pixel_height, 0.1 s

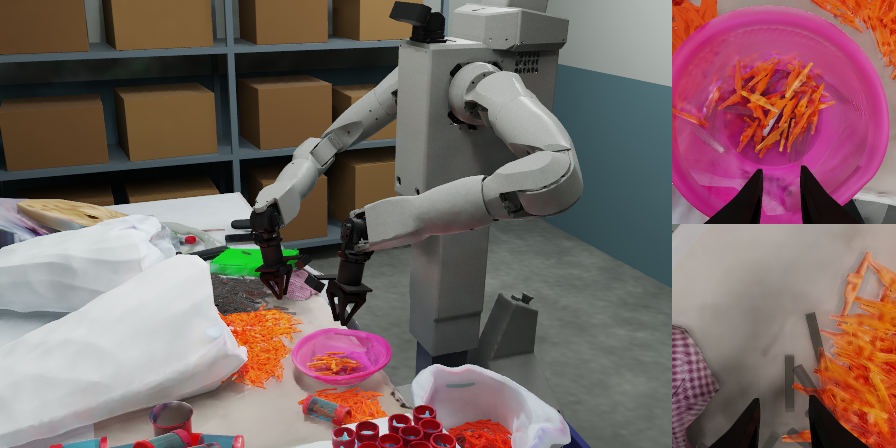R -150 850 1779, 20 98 -8, -40 1 -92, 30. L 12 767 1469, -19 98 -12, -52 0 85, 24. Camera 897, 0 34 94, 100 0 0

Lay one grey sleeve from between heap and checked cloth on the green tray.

R282296039500499499501 L341319130500500500500
